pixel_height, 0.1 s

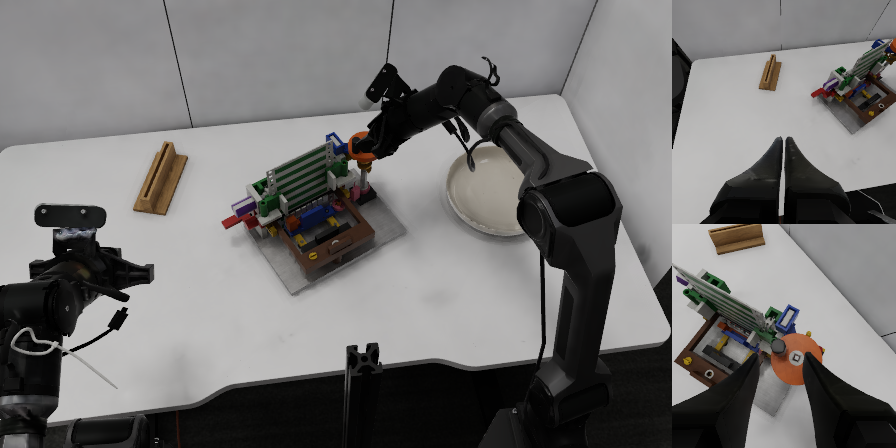R 60 832 754, -57 76 29, 46 0 89, 39. L -289 744 461, 3 70 72, 100 0 -4, 0. Camera 1039, 0 82 57, 100 0 0

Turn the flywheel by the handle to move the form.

R365140195500500500499 L113257295
